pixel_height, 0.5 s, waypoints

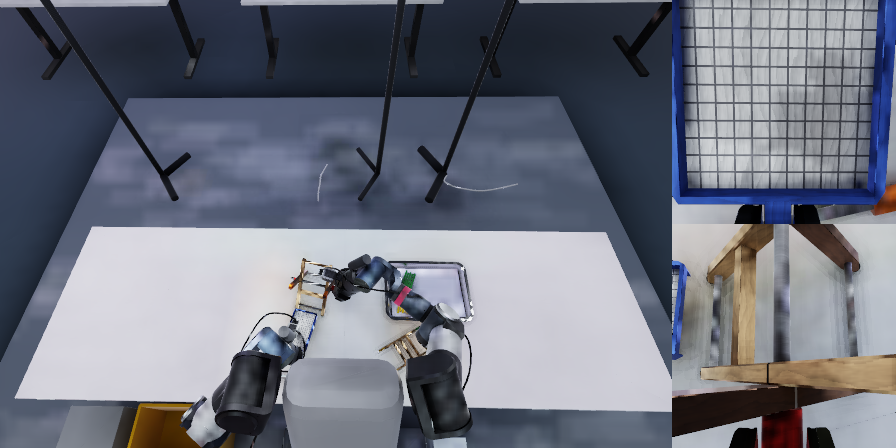R -13 1283 498, -49 87 13, 27 1 96, 22. L -182 1327 257, 7 99 8, 96 -5 -26, 12. Camera 1400, -1 85 53, 100 1 0

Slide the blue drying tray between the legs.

R336288117500500500478 L292354077503499505488
